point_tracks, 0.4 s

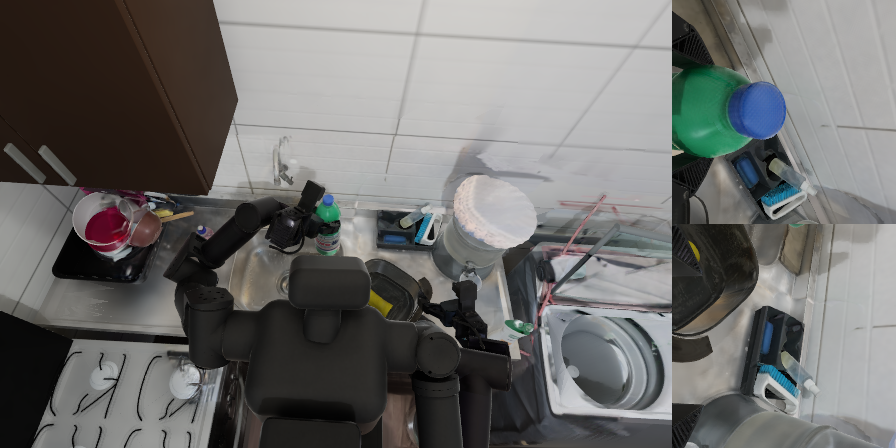R 307 195 1154, -19 -38 91, 98 -15 14, 103. L -28 -22 1165, 40 -13 91, 82 50 -28, 73. Camera 1452, 2 -52 -85
0: (452.6, 308.9, 1.045)
1: (415.6, 289.8, 1.145)
2: (452.7, 283.0, 1.163)
10: (309.5, 222.1, 1.057)
11: (339.2, 224.6, 1.152)
12: (315.4, 209.9, 1.179)

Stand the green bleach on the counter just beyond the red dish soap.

10: (300.5, 216.8, 1.091)
11: (324.3, 215.4, 1.194)
12: (310.6, 209.1, 1.209)
